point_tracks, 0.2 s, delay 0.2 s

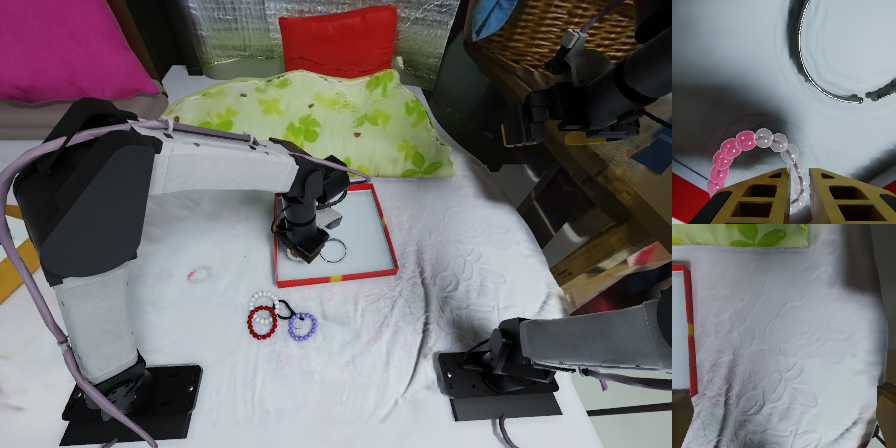R 325 -135 431, -5 17 98, 100 -4 6, 94. L -70 67 601, -4 63 78, 78 50 -37, 8. Camera 556, 3 -61 -79
0: (626.8, 87.8, 0.312)
1: (508.2, 138.5, 0.427)
2: (577.2, 137.3, 0.434)
10: (300.8, 219.2, 0.508)
11: (308.9, 257.8, 0.596)
12: (299.5, 251.0, 0.606)

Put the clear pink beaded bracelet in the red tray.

0: (627.0, 87.6, 0.312)
1: (508.2, 138.3, 0.427)
2: (577.2, 137.1, 0.434)
10: (300.4, 229.8, 0.526)
11: (309.6, 268.7, 0.610)
12: (294.7, 257.7, 0.625)
